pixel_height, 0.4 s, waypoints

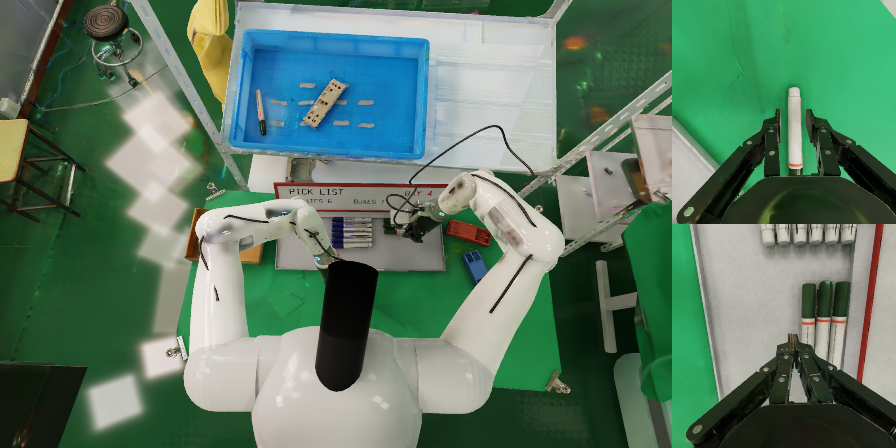R 250 1195 382, -20 98 0, 1 0 100, 0. L 57 1215 163, 31 86 -39, -68 -9 -73, 30. Camera 1247, 1 94 33, 100 -1 0

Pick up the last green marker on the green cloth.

R406235052500500500500 L349303015499499500494
